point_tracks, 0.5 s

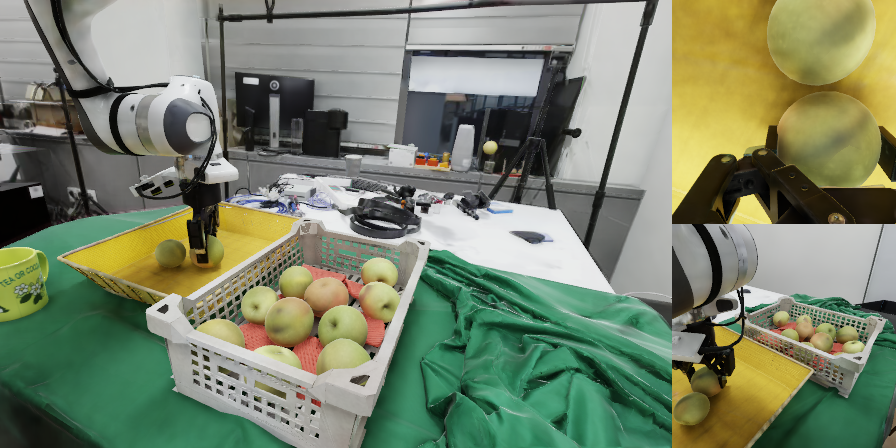R -277 64 707, -5 94 34, -11 -34 93, 70. Camera 357, 5 -94 -34
0: (203.0, 200.0, 0.667)
1: (202.0, 262.9, 0.665)
2: (212.9, 245.1, 0.750)

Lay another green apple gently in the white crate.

0: (211.6, 166.6, 0.634)
1: (215.3, 229.0, 0.652)
2: (216.4, 220.6, 0.697)
